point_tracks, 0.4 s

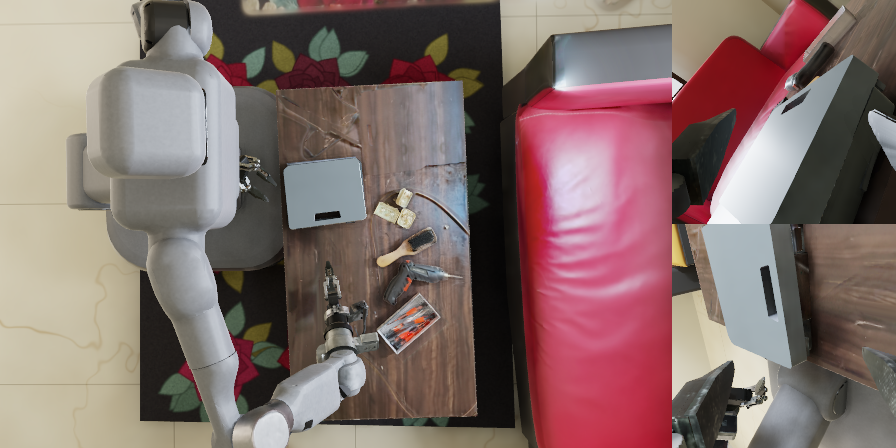R -18 125 1832, -13 -73 68, 7 67 74, 79. L -175 -85 1911, 80 60 -4, -33 49 81, 79. Camera 1992, -3 0 -100
0: (335.1, 311.2, 1.751)
1: (327.5, 260.8, 1.795)
2: (330.5, 285.0, 1.868)
10: (234.4, 164.9, 1.915)
11: (265.6, 201.4, 1.950)
12: (275.0, 181.9, 1.871)

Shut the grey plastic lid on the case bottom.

0: (335.3, 311.1, 1.750)
1: (327.7, 260.6, 1.795)
2: (330.7, 285.0, 1.868)
10: (228.6, 160.1, 1.910)
11: (260.9, 195.4, 1.952)
12: (270.7, 176.1, 1.871)
